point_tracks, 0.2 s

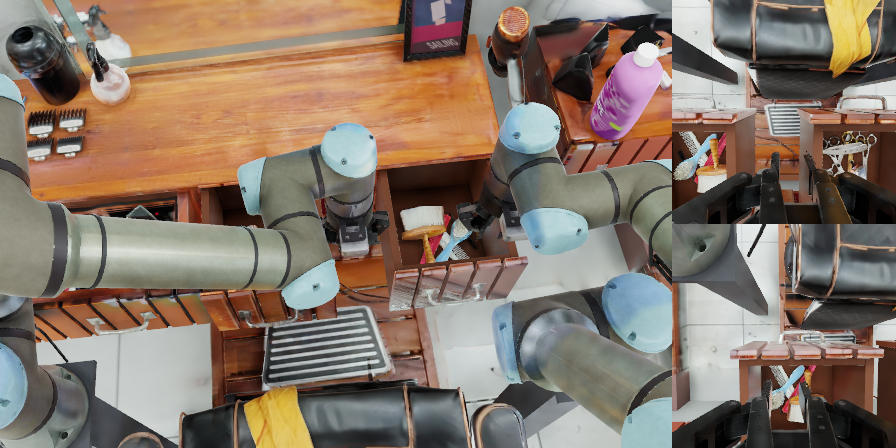R 269 11 1148, 2 45 89, -99 10 -3, 30. L 24 34 1167, 2 45 89, -99 11 -3, 26. Camera 1334, -2 -45 -89
0: (503.3, 196.9, 1.041)
1: (503.0, 228.6, 1.149)
2: (474.9, 231.5, 1.148)
10: (349.5, 211.7, 1.060)
11: (336.7, 244.3, 1.166)
12: (362.2, 241.5, 1.168)

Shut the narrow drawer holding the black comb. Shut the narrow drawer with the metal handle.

0: (468.1, 231.7, 1.040)
1: (471.3, 260.4, 1.148)
2: (443.0, 263.4, 1.146)
10: (309.5, 235.2, 1.047)
11: (300.6, 265.9, 1.154)
12: (326.0, 263.0, 1.155)
